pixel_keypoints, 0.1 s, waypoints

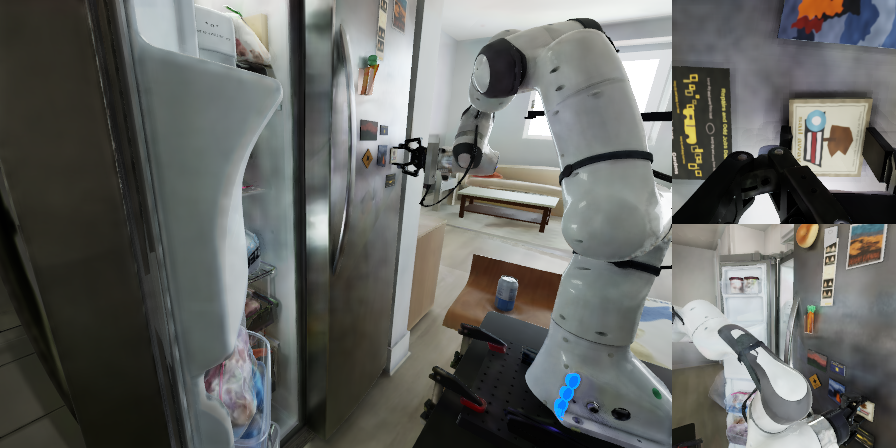R 220 -254 1204, -85 -17 50, 2 -96 -29, 54. Camera 1241, 3 -95 -30

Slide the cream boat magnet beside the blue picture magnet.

R591402497559409495560386499
